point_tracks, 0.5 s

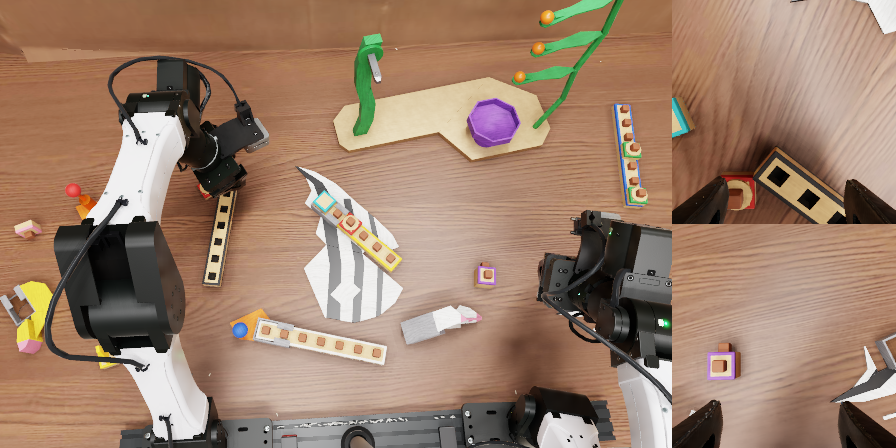R 333 69 733, 6 -16 99, 99 12 -4, 57. L -182 -91 868, 23 19 95, 54 79 -29, 57. Camera 888, 0 -34 -94
0: (600.4, 295.3, 0.615)
1: (536.5, 267.6, 0.735)
2: (589.6, 274.0, 0.731)
10: (197.1, 148.3, 0.753)
11: (242.0, 188.6, 0.857)
12: (220.7, 154.8, 0.879)

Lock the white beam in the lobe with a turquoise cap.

0: (600.4, 295.2, 0.615)
1: (536.4, 267.5, 0.735)
2: (589.6, 274.0, 0.731)
10: (187.3, 106.7, 0.786)
11: (232.3, 145.0, 0.894)
12: (203.2, 120.6, 0.912)
